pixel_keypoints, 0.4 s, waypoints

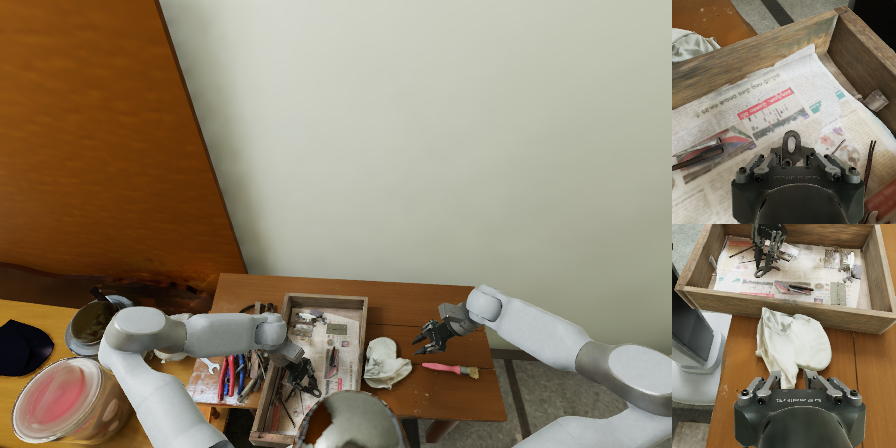R 247 387 1065, -49 60 64, -1 -73 68, 30. L -72 538 1109, 42 78 46, -54 62 -57, 27. Camera 1200, 0 -68 -74

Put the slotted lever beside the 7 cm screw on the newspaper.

R605662500580698497577671503 L467700497479742496485733485
